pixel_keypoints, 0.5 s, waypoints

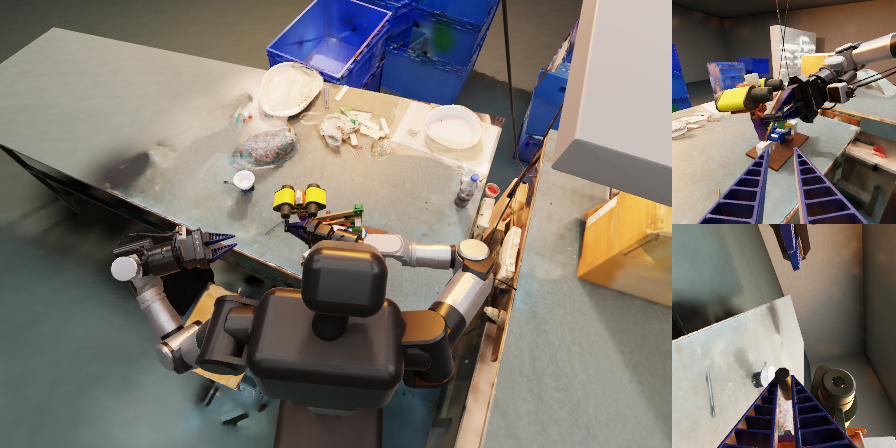R -150 12 1119, -94 -20 27, -4 -74 -67, 14. L -302 48 1061, 95 -29 13, 32 82 -48, 26. Camera 1221, 1 -49 -87

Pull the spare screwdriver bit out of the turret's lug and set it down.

R503525471464539451462531461 L357543500399536498396513502
